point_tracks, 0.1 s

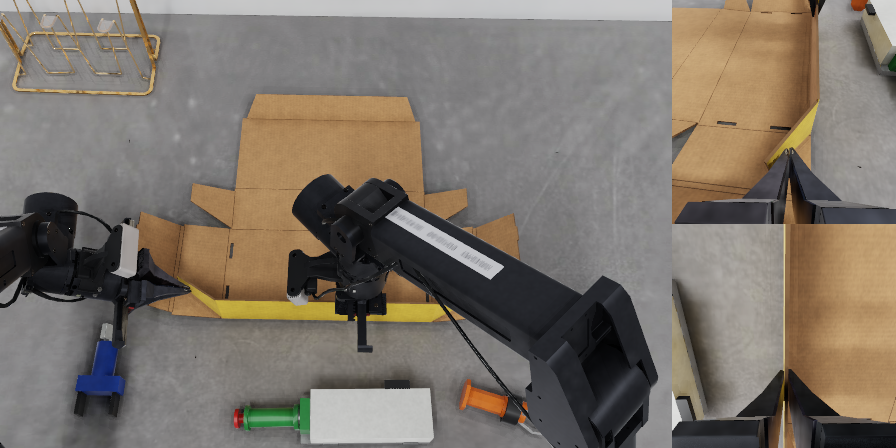R 31 105 836, -1 48 88, 1 -88 48, 3. L -206 87 850, 80 21 56, 8 89 -45, 0. Camera 853, 1 -45 -89
0: (364.9, 265.9, 0.730)
1: (360.0, 313.0, 0.830)
2: (359.9, 296.8, 0.841)
10: (88.2, 275.2, 0.783)
11: (180.2, 297.1, 0.845)
12: (180.6, 283.0, 0.854)

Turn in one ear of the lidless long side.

0: (364.6, 265.9, 0.731)
1: (359.7, 312.1, 0.831)
2: (359.6, 297.8, 0.841)
10: (109.8, 259.1, 0.791)
11: (199.6, 280.7, 0.854)
12: (199.6, 266.8, 0.863)
